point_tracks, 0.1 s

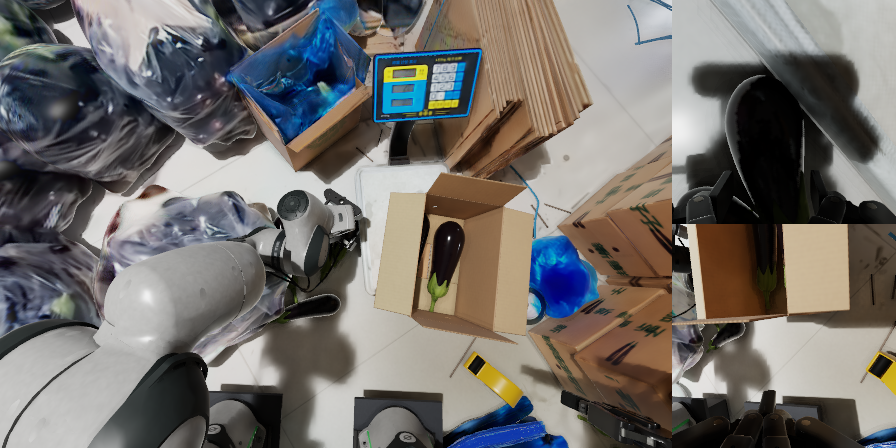R 391 294 460, -49 1 87, 83 30 47, 0. L 17 44 875, 30 23 92, 75 54 -38, 64. Camera 927, 1 -15 -99
0: (685.8, 451.3, 0.356)
1: (568.4, 400.4, 0.456)
2: (573.6, 400.4, 0.465)
10: (329.2, 229.9, 0.764)
11: (351.7, 245.6, 0.859)
12: (331.5, 230.8, 0.891)

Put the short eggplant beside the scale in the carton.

0: (685.7, 451.3, 0.356)
1: (568.3, 400.3, 0.456)
2: (573.6, 400.3, 0.465)
10: (332.6, 231.5, 0.784)
11: (353.9, 246.4, 0.880)
12: (333.8, 231.8, 0.911)
